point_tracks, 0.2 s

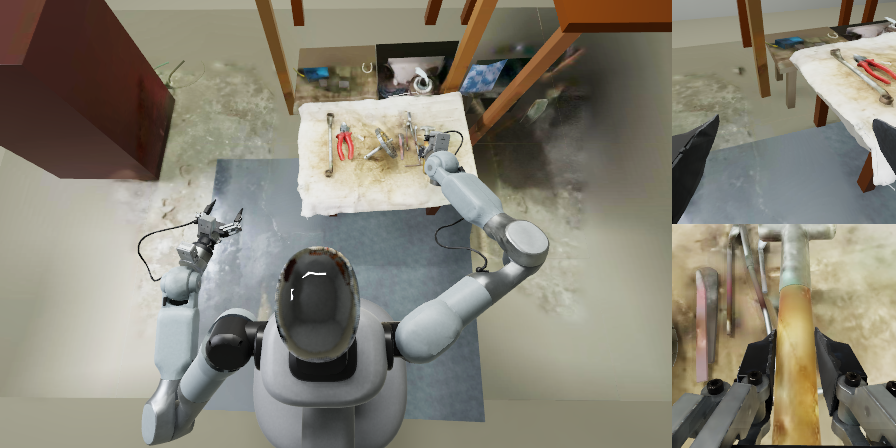R 352 -295 1359, 8 -40 91, 99 10 -5, 24. L -347 -64 1142, 28 -78 57, 96 28 -9, 92. Camera 1269, -1 -33 -94
0: (432.3, 154.4, 1.249)
1: (421.4, 147.2, 1.360)
2: (432.9, 148.2, 1.357)
10: (211.4, 233.4, 1.074)
11: (245.2, 208.9, 1.136)
12: (213.1, 199.5, 1.147)

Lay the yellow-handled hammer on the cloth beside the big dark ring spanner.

0: (431.4, 153.3, 1.244)
1: (423.7, 146.5, 1.354)
2: (428.9, 147.0, 1.353)
